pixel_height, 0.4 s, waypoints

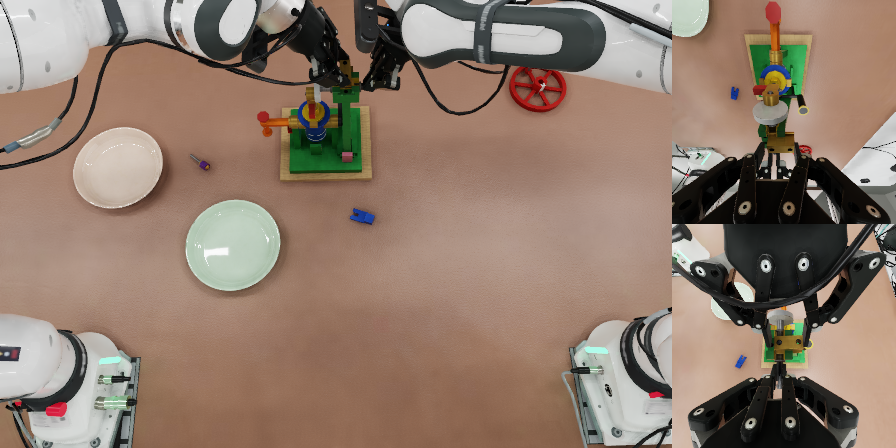R 50 801 554, -38 93 -4, -3 3 100, 12. L -1 775 566, 51 86 1, -3 0 100, 50. Camera 1039, -2 94 33, 100 2 0

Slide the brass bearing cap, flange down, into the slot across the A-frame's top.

R370083239500500500488 L342073262500500500501
